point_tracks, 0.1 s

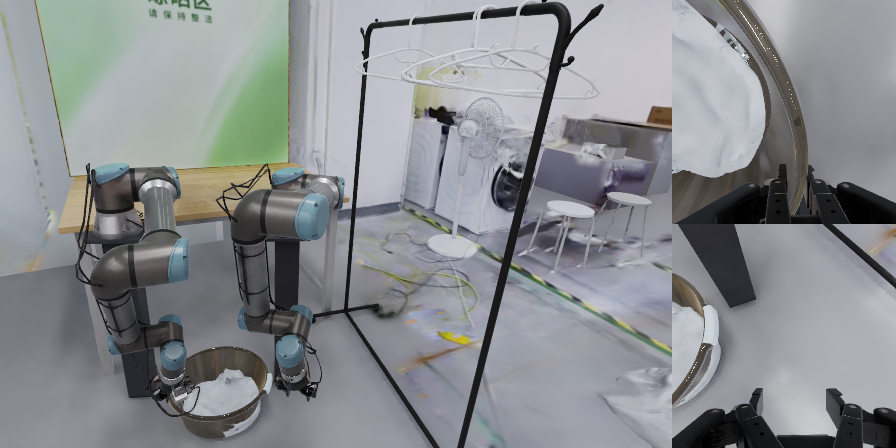R -124 569 1309, 2 72 69, 97 14 -18, 66. L -601 629 1430, -31 72 63, -78 19 -60, 18. Camera 1304, 6 -92 -38
0: (295.2, 378.9, 1.227)
1: (286.3, 392.4, 1.317)
2: (311.0, 398.0, 1.302)
10: (171.9, 381.7, 1.355)
11: (165.0, 399.5, 1.418)
12: (175.8, 394.7, 1.441)

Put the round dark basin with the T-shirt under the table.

0: (295.1, 378.9, 1.227)
1: (286.3, 392.4, 1.317)
2: (311.0, 398.0, 1.302)
10: (181.1, 377.7, 1.373)
11: (173.3, 396.6, 1.432)
12: (178.2, 393.3, 1.447)
